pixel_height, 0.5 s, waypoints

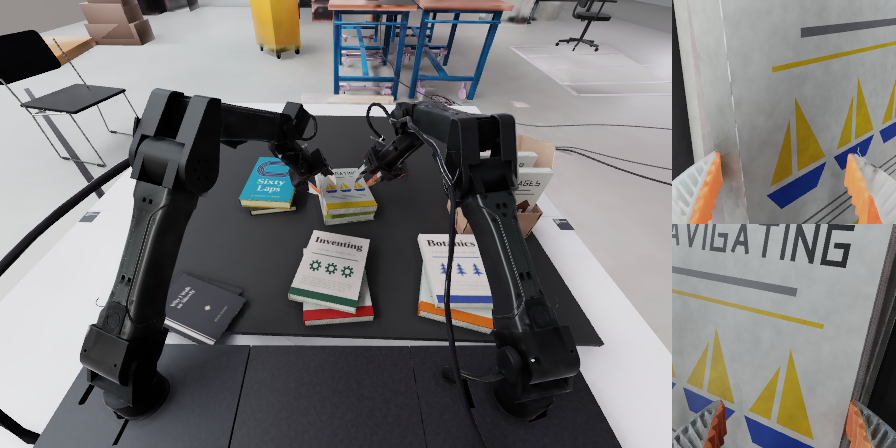R 81 474 664, -61 79 11, 76 54 37, 47. L -29 471 636, 53 81 25, 81 -57 13, 48. Camera 539, 0 70 72, 100 0 0

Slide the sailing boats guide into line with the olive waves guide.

R359187059488485509499 L332183072507493494499
